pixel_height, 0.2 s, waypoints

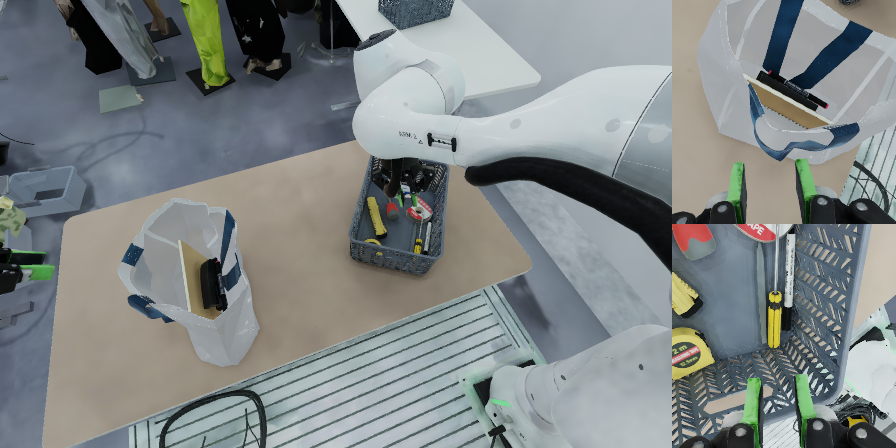R 160 586 413, 31 93 -19, 92 -34 -18, 19. L -455 435 187, 47 81 36, 77 -17 -62, 33. Camera 774, -1 86 51, 100 1 0

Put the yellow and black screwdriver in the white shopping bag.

R413201169498503499501 L039265340500500500501
